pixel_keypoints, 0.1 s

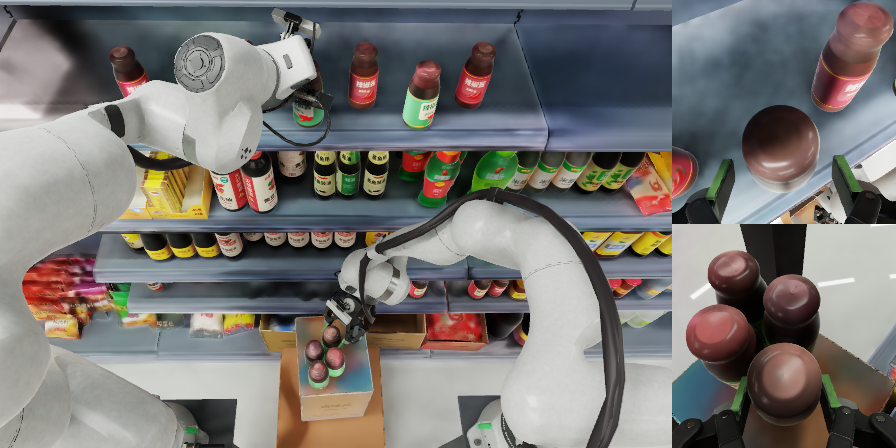R -9 333 1365, -52 80 31, -71 -60 37, 58. L -59 -246 878, 31 -16 94, 89 40 -22, 80. Camera 1025, 2 -52 -85

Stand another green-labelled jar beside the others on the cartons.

R516625503503680507489660502 L445289505497313503447286504
